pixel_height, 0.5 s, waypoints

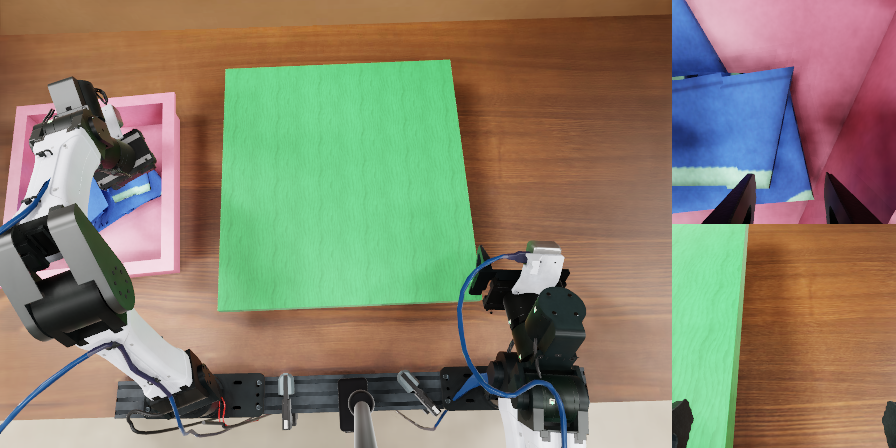R 272 765 196, 1 45 89, 100 4 -3, 92. L -368 812 373, -1 96 27, 87 -12 47, 32. Camera 885, -1 95 31, 100 1 0

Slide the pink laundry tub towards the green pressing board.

L141170066499500500499
